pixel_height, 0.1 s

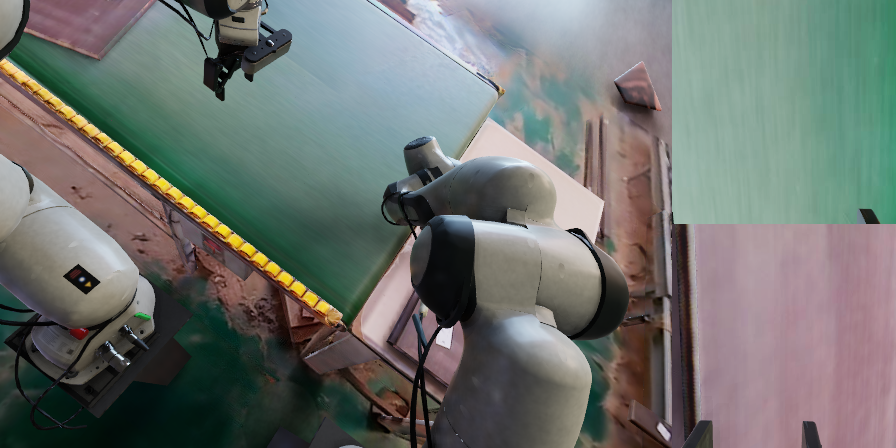R 556 771 370, 61 68 -41, 55 -74 -39, 49. L -73 587 616, 0 100 0, -58 0 -82, 89. Camera 800, 24 86 45, 96 -27 0

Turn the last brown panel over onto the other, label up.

R445246027498499500519 L235089213
